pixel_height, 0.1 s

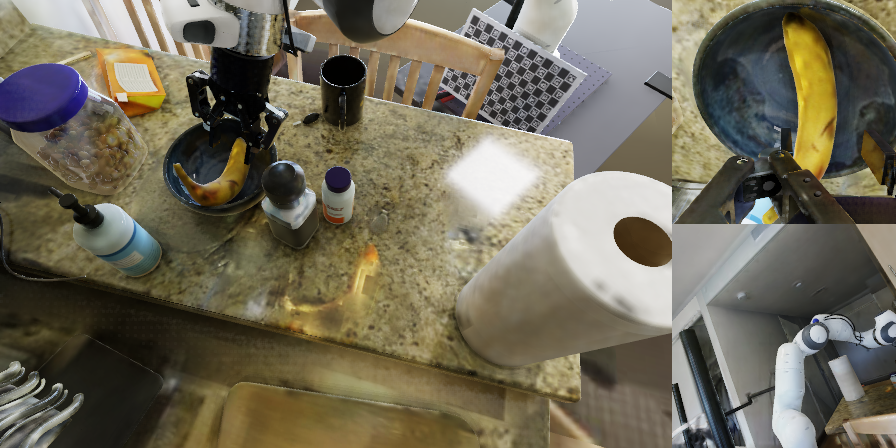R -159 441 351, -30 93 -23, 90 19 -39, 55. Camera 545, 0 89 45, 100 0 0

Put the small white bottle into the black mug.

R255124125501519493501
